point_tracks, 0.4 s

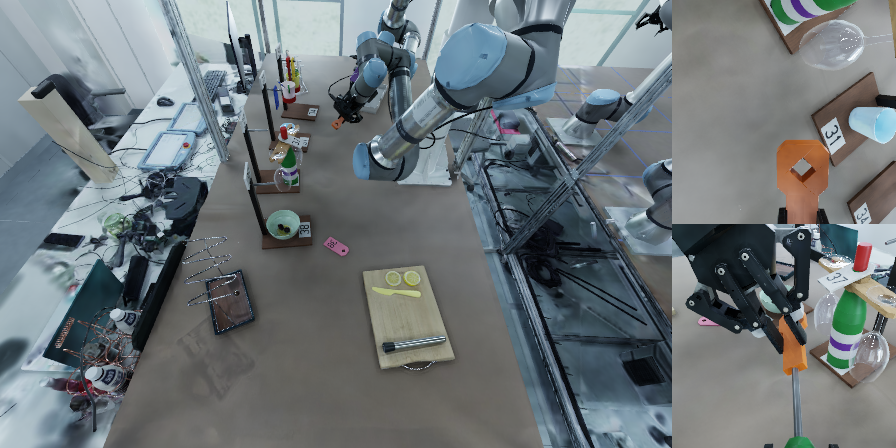R 89 -534 1297, -43 90 12, -84 -44 31, 39. L 27 -449 1228, -33 17 93, -72 -69 -13, 22. Camera 996, 2 -59 -80
0: (367.5, 80.0, 1.283)
1: (361.4, 107.5, 1.288)
2: (350.2, 103.4, 1.306)
10: (353.4, 102.8, 1.117)
11: (338.9, 114.9, 1.226)
12: (345.9, 122.1, 1.231)

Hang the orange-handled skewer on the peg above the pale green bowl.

0: (370.7, 72.8, 1.279)
1: (364.6, 100.4, 1.284)
2: (353.3, 96.4, 1.302)
10: (353.4, 102.8, 1.117)
11: (340.7, 116.7, 1.227)
12: (344.1, 120.2, 1.230)
